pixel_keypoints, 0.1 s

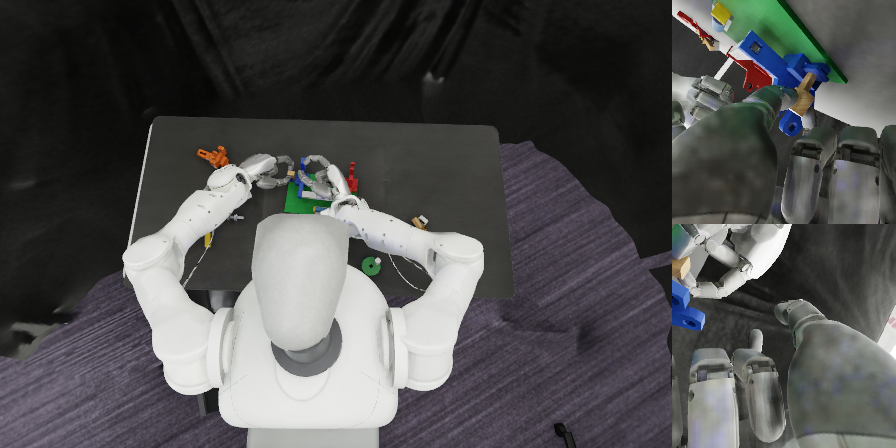R -96 -164 1196, -93 -31 19, -37 79 -49, 28, tips -39 -80 197, -36 -115 195, -17 -77 100, 3 -78 93, 23 -84 83. L -145 -160 1293, 71 20 68, 7 -97 22, 13, tips -41 84 194, -40 104 194, -20 75 101, 1 77 96, 18 80 85. Camera 1240, 1 -30 -95

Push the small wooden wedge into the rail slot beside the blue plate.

R505435500472406502463428498t500500500i500501500 L424409502455421501455431503t500500500r500500500l500500500
